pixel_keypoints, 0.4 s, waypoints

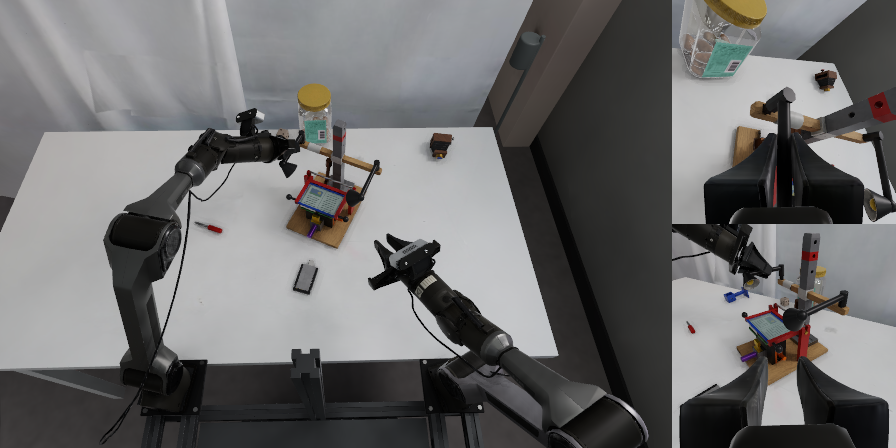R 101 40 850, -51 -56 65, 85 -44 28, 23. L -106 -185 988, 68 -15 71, 72 0 -69, 11. Camera 951, 1 -50 -87

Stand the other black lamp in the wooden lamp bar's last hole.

R585584500539537499557521501 L417393511460390514455392506
